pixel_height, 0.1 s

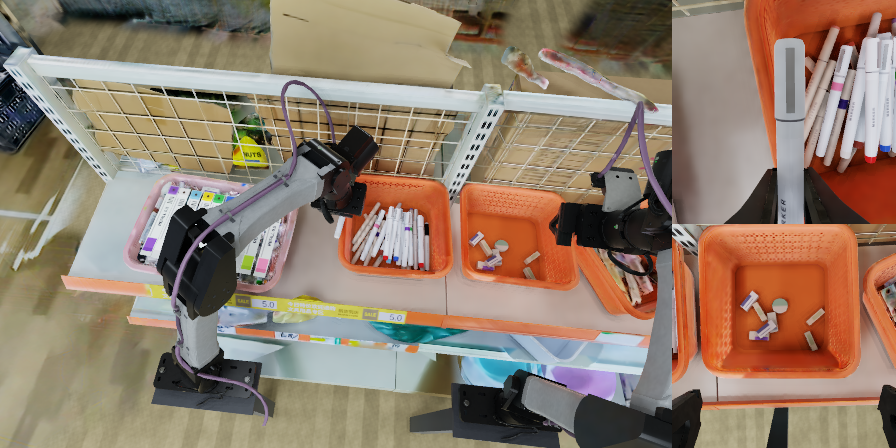R 434 605 315, 3 89 46, 99 2 -11, 90. L 31 749 437, 17 95 24, 96 -11 -25, 13. Camera 909, 2 88 47, 100 -2 0

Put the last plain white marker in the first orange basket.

R582229303 L363211141495499499494
